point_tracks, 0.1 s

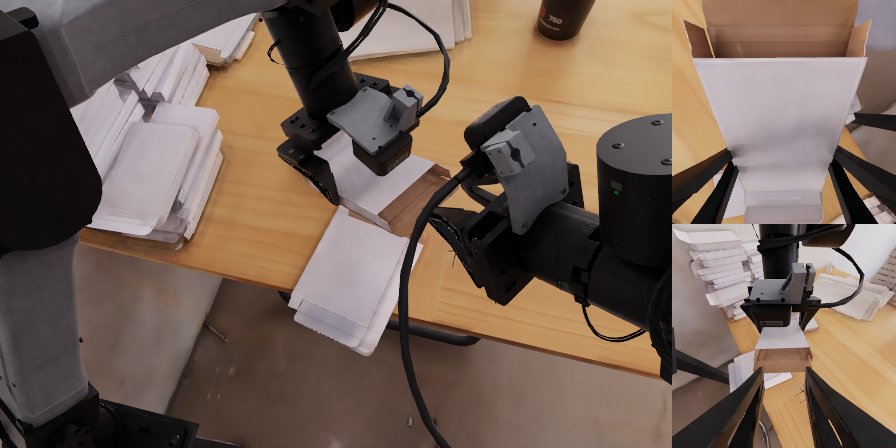R 104 -19 419, -53 -33 79, 75 -61 25, 44. L 28 -60 530, 35 69 64, -74 62 -27, 87. Camera 558, -10 -46 -88
0: (580.6, 252.9, 0.325)
1: (428.4, 224.0, 0.411)
2: (478.3, 180.7, 0.427)
10: (321.6, 74.5, 0.454)
11: (325.8, 199.1, 0.516)
12: (395.0, 142.4, 0.544)

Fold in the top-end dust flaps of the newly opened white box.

0: (565.8, 243.8, 0.328)
1: (419.5, 223.7, 0.417)
2: (468.1, 180.0, 0.433)
10: (321.3, 75.2, 0.455)
11: (327.1, 199.2, 0.516)
12: (395.0, 144.8, 0.543)
